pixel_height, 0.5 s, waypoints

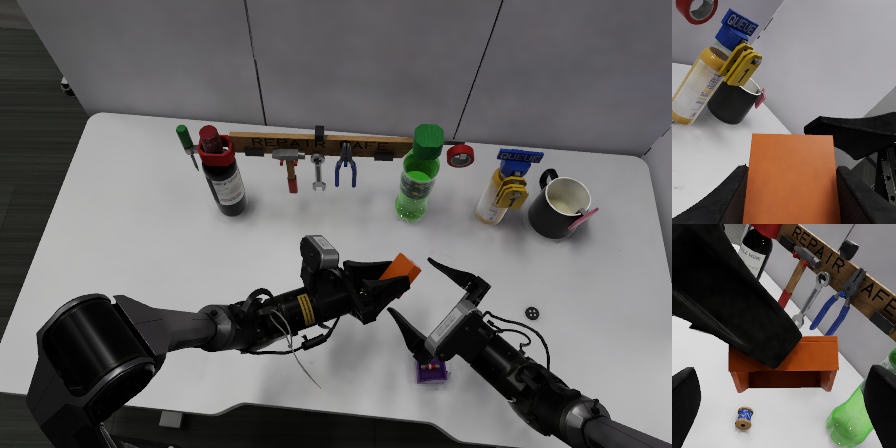R 116 737 272, -65 20 73, 62 -43 66, 86. L 83 736 293, 93 9 37, 34 -62 -71, 46. Camera 938, 0 89 46, 100 0 0

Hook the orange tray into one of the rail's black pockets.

R407281197501500500501 L393277203500500500488
